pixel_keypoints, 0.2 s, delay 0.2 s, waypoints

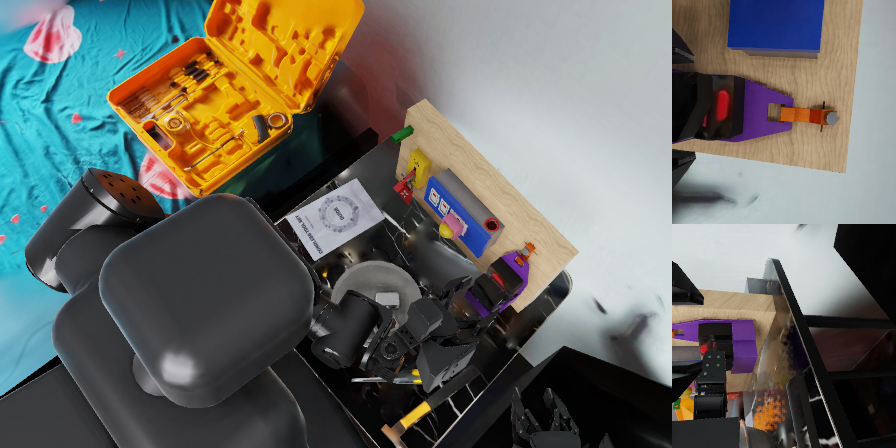R 321 284 926, -1 -62 78, -100 2 0, 42. L 266 131 1036, 82 -48 31, 57 69 -45, 66. Camera 1086, 0 -45 -89

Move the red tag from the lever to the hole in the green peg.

R718859500715758500674759500 L569656481638632481604576483
